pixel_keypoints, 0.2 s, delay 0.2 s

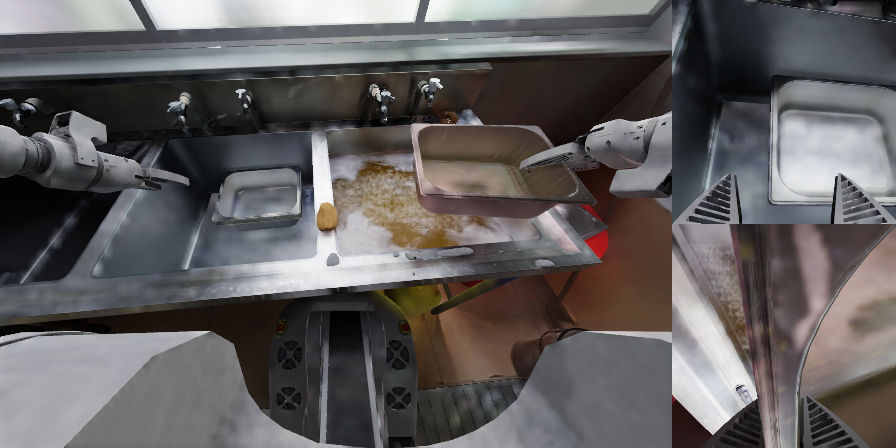R 481 -141 505, -23 -3 97, -92 -31 -22, 23. L -450 -108 557, 7 -2 100, 98 -16 -8, 74. Base. Head 0 57. Camera 449, 0 -55 -83

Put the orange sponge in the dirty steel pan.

R746400557683424538678420548 L286426500352436499319445501 B500500500 E500499
